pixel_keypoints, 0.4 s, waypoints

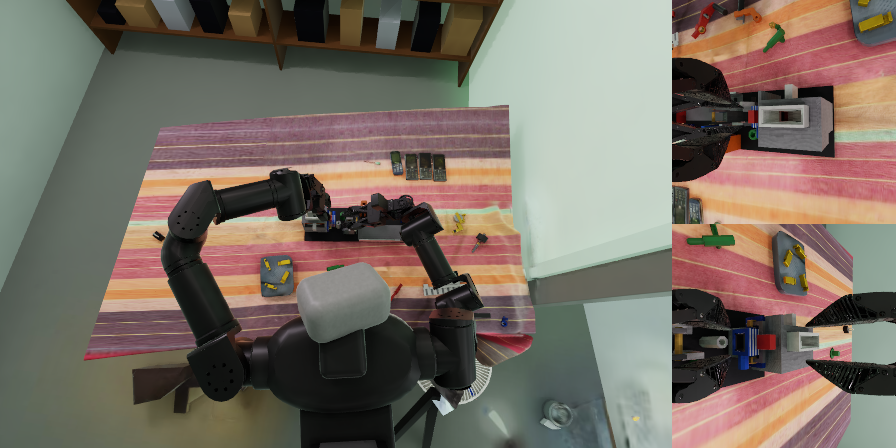R 31 -16 1242, -84 15 52, 2 -95 30, 29. L -26 -45 1156, 30 28 91, 4 -96 28, 34. Camera 1286, -2 -30 -96

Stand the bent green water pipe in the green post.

R545484485516499487516485485 L487461466504461464502488467
